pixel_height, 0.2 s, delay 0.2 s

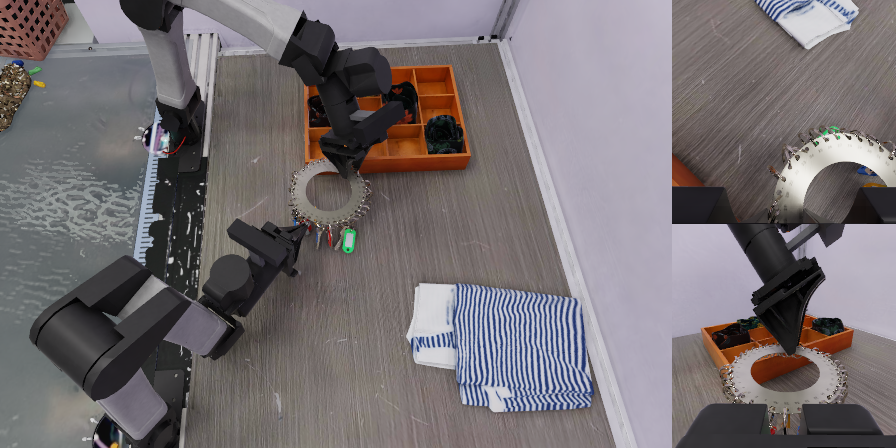R -64 756 371, 54 4 84, 84 0 -54, 1. L 23 734 491, 33 82 -47, -72 -11 -69, 27. Camera 832, 0 89 45, 100 0 0

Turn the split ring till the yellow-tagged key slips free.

R305225093501499499499 L346173095498502505473
